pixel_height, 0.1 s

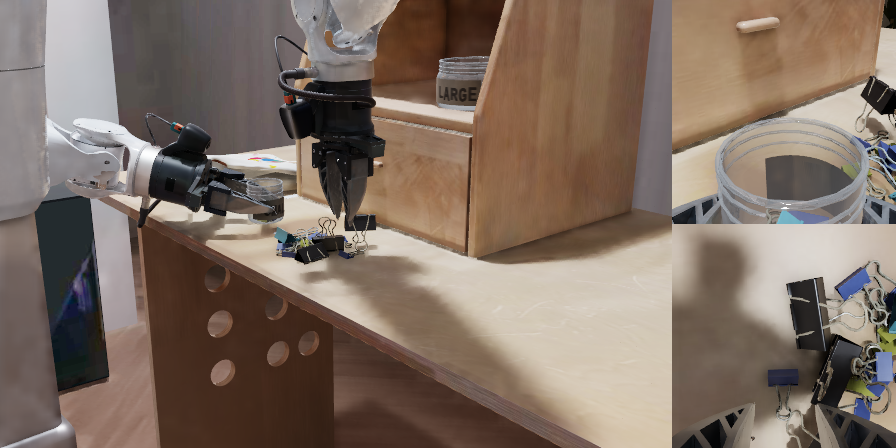R 8 266 909, 0 100 0, -55 0 84, 27. L -103 288 1035, 96 26 -9, -9 0 -100, 50. Camera 323, 0 29 96, 100 1 0

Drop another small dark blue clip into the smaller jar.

R344219050500499500499 L265205035500500500459
